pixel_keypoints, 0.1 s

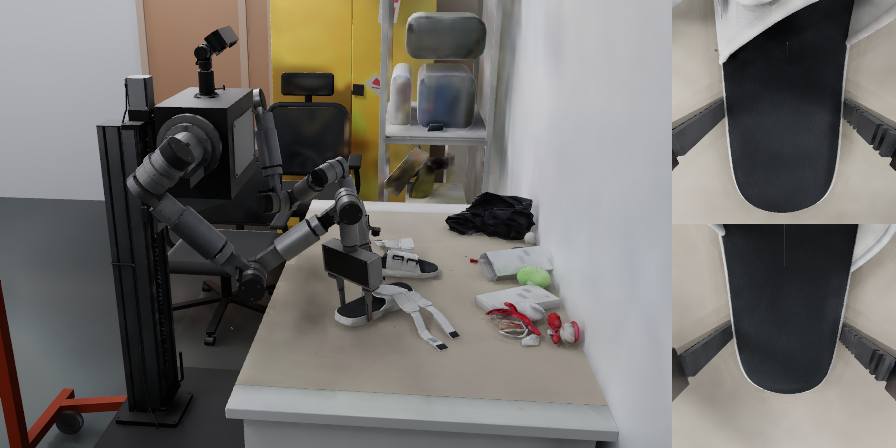R 51 216 1785, 9 89 44, 70 25 -66, 84. L 105 116 2073, 30 90 31, -6 34 -94, 86. Camera 840, 0 -94 -34

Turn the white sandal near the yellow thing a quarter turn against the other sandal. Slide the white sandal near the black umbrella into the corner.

R516566501505620496534634507 L524504500535569503536550497
